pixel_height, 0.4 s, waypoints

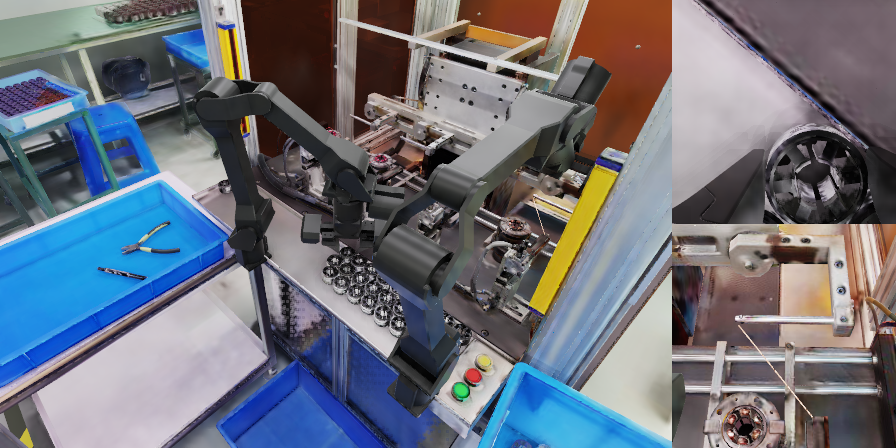R 378 390 600, 52 65 55, 72 0 -69, 86. L 25 632 660, 0 97 25, 100 1 -6, 31. Camera 785, 0 65 76, 100 0 0

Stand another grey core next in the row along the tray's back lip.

R557172395500500500500 L346247160500500500469
